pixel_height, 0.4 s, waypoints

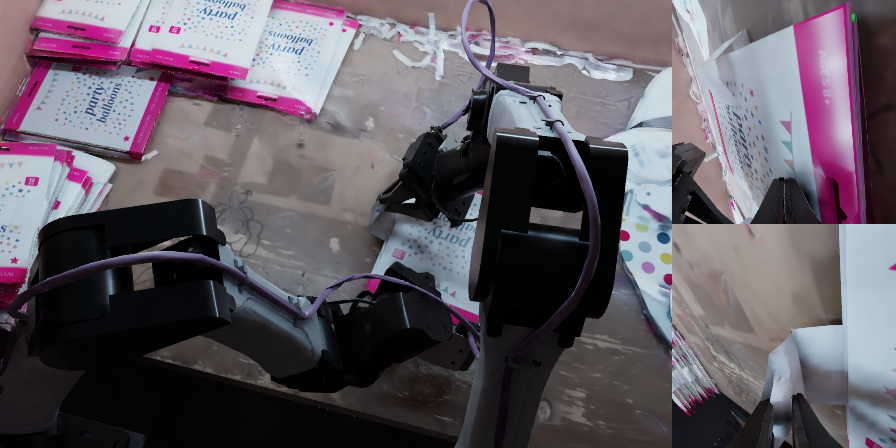R 66 783 455, -68 73 8, 61 63 -47, 8. L 108 808 355, 48 53 70, -33 84 -42, 0. Camera 833, 0 88 47, 100 0 0

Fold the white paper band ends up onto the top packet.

R408197074501485506492 L423283022498501501500
